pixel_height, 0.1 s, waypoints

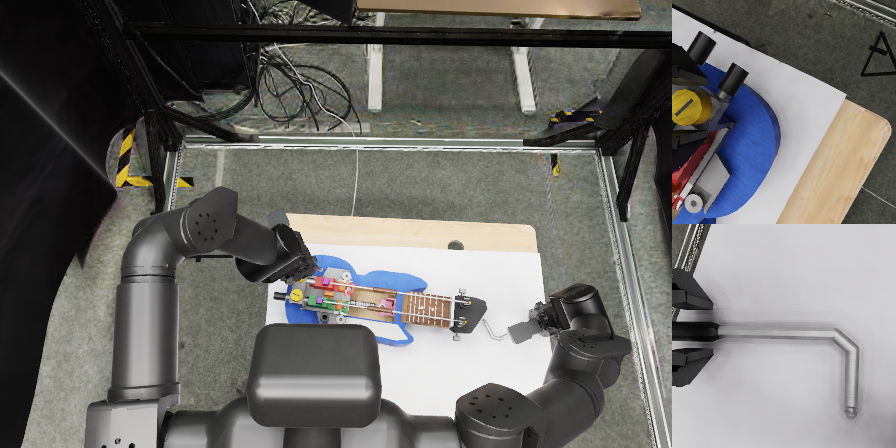R 590 1342 219, 12 99 5, -39 0 92, 35. L -73 1212 318, 0 100 0, 91 0 42, 40. Camera 1364, 2 93 36, 100 -2 0

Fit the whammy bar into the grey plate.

R538323016500499499499 L300275153500501500499
